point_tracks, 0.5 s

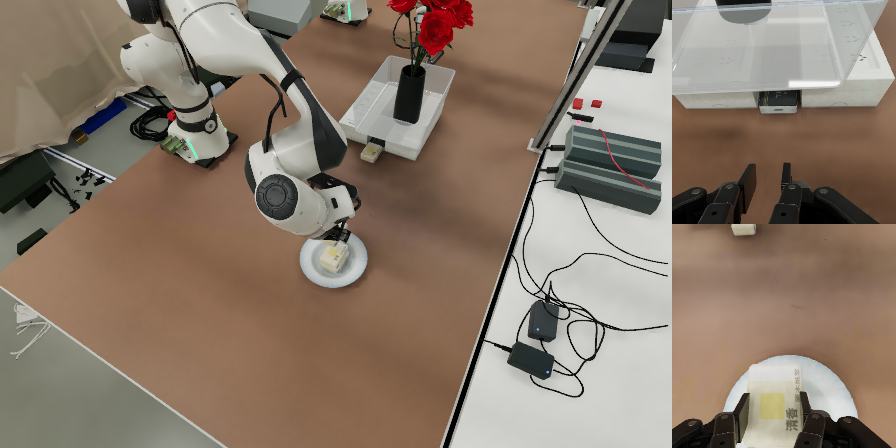R -11 15 896, 25 15 96, 87 40 -29, 46. L 323 -596 1399, -29 91 30, -88 -37 28, 28. Camera 872, -2 -58 -81
0: (317.2, 222.8, 0.781)
1: (320.2, 224.6, 0.906)
2: (343.4, 235.5, 0.887)
10: (430.7, 37.2, 1.363)
11: (413.5, 68.6, 1.406)
12: (425.1, 71.7, 1.392)

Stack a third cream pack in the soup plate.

0: (317.8, 239.8, 0.792)
1: (320.5, 239.3, 0.916)
2: (343.9, 249.4, 0.898)
10: (430.7, 37.3, 1.363)
11: (413.4, 68.6, 1.406)
12: (425.2, 71.8, 1.392)
